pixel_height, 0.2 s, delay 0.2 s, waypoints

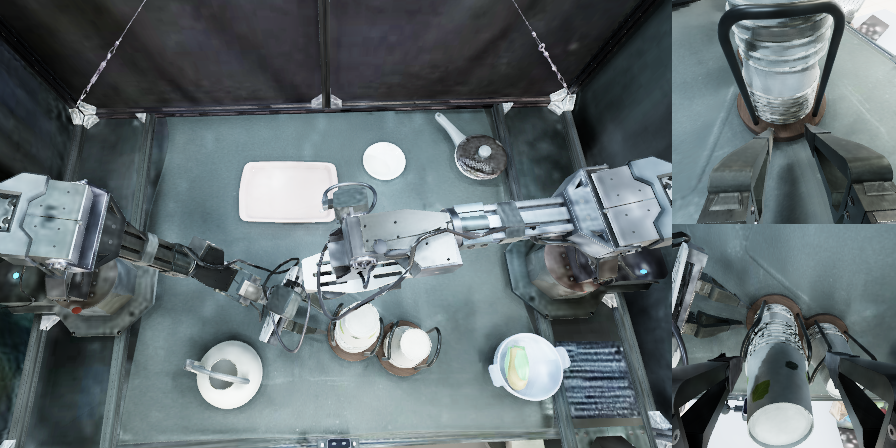R 42 617 115, 6 100 -1, 99 -6 12, 61. L -17 804 81, 84 43 -34, -37 0 -93, 26. Camera 838, 1 94 34, 100 -1 0

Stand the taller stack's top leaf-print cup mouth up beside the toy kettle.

R359289231500501504500 L327322041500500498499
